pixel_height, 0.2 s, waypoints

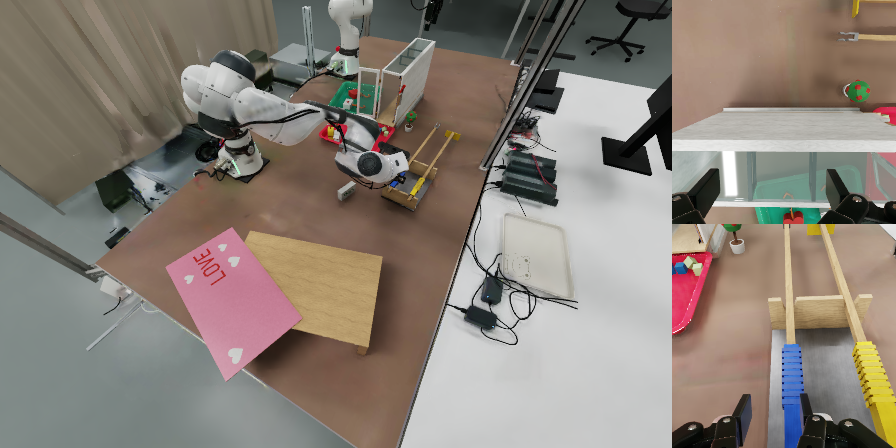R 214 771 798, 37 72 59, 84 2 -55, 44. L 415 462 1426, 0 100 1, -52 1 -85, 87. Camera 864, -2 81 59, 100 2 0

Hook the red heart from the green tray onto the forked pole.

R399172104516500488506 L430027403500500500501
